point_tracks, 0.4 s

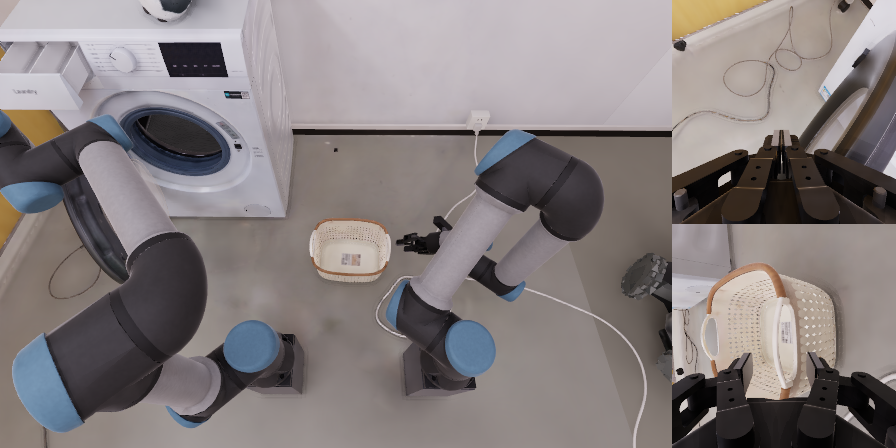R 246 78 1292, -73 11 67, 65 44 62, 47. L -694 -100 856, -34 25 91, 53 -74 40, 1. Camera 1373, -1 -48 -87
0: (434.6, 243.2, 1.211)
1: (399.2, 241.9, 1.271)
2: (409.0, 249.4, 1.313)
10: (23.2, 162.1, 0.747)
11: (49.6, 179.2, 0.860)
12: (41.9, 185.5, 0.852)

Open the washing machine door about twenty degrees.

0: (434.7, 243.1, 1.211)
1: (399.3, 241.9, 1.271)
2: (409.0, 249.4, 1.313)
10: (43.1, 158.3, 0.751)
11: (66.6, 175.9, 0.864)
12: (59.6, 181.7, 0.856)
